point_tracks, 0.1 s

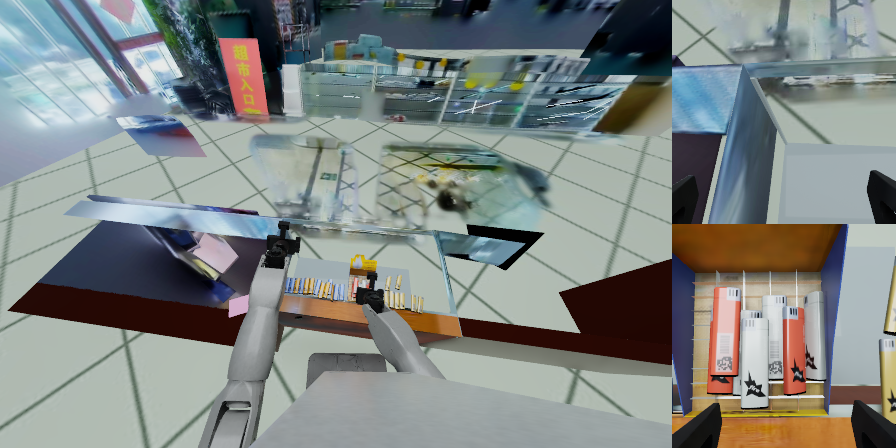R 149 317 867, 7 11 99, 99 10 -8, 68. L -224 65 847, -7 -28 96, 99 12 11, 89. Base. Camera 1003, -1 -58 -81
0: (371.3, 300.3, 0.748)
1: (358.7, 291.4, 0.870)
2: (377.9, 293.9, 0.863)
10: (280.8, 249.5, 0.732)
11: (298.6, 239.8, 0.853)
12: (273.9, 237.1, 0.841)
base: (0.000, 0.000, 0.000)

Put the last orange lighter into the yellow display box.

0: (378.7, 305.0, 0.714)
1: (364.0, 294.2, 0.836)
2: (384.3, 296.6, 0.831)
10: (280.8, 249.5, 0.732)
11: (298.6, 239.7, 0.853)
12: (273.9, 237.1, 0.841)
base: (0.000, 0.000, -0.001)
